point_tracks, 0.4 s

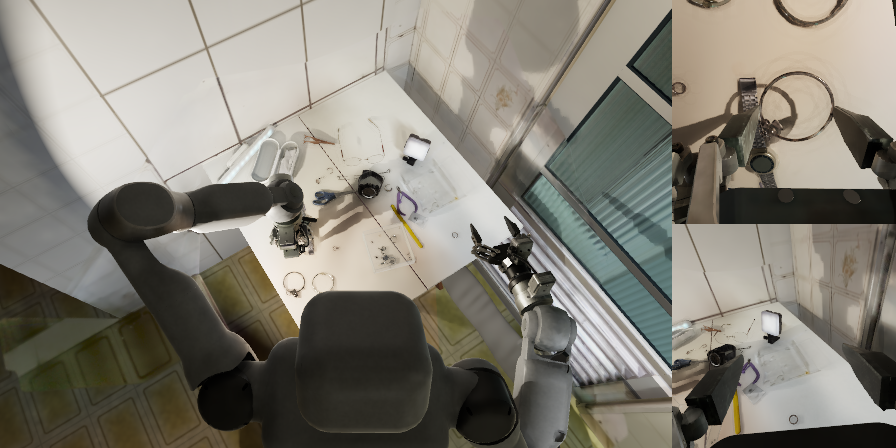R 380 -6 1130, -23 -76 61, 97 -21 11, 88. L -121 62 1298, 1 40 92, -99 11 -4, 65. Camera 1252, -1 -40 -92
0: (510.4, 260.4, 1.057)
1: (467.7, 225.9, 1.124)
2: (508.3, 216.9, 1.135)
10: (289.2, 229.4, 1.188)
11: (278.9, 247.2, 1.297)
12: (308.4, 243.9, 1.300)

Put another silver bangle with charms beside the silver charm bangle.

10: (298.4, 234.7, 1.182)
11: (294.6, 249.0, 1.294)
12: (309.6, 251.8, 1.291)
